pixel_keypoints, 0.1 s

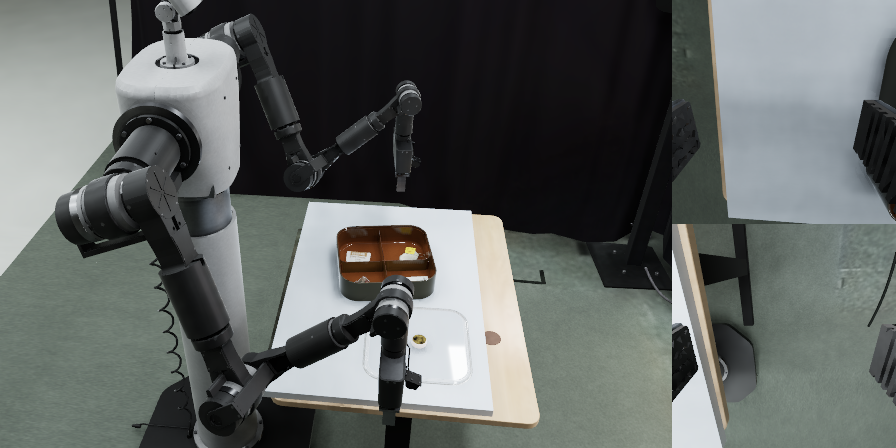R 105 344 1305, 0 82 57, -12 57 -81, 80. L 189 -129 1983, 0 82 58, -2 58 -82, 71. Camera 1159, 0 -83 -56

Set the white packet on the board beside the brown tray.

R556699500 L570394472569461474567438472
